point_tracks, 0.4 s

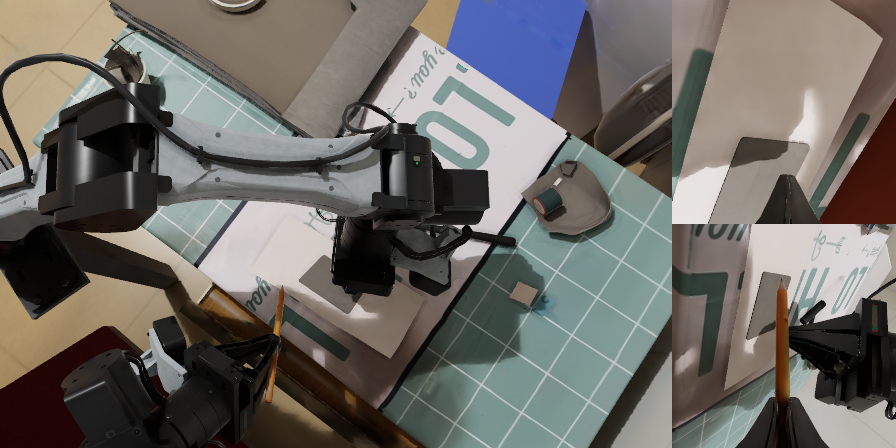R -73 132 711, 58 -47 67, 8 -78 -62, 7. L 21 73 787, -14 60 79, -9 79 -61, 0. Camera 822, 0 -16 -99
0: (186.0, 421.4, 0.631)
1: (267.5, 355.4, 0.719)
2: (267.9, 338.8, 0.703)
10: (371.8, 225.2, 0.692)
11: (352.9, 292.5, 0.781)
12: (354.1, 278.3, 0.793)

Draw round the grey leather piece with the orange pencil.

0: (192.2, 411.0, 0.637)
1: (274.7, 350.1, 0.725)
2: (274.7, 336.7, 0.713)
10: (375.8, 226.5, 0.720)
11: (353.6, 289.4, 0.810)
12: (354.4, 275.5, 0.821)
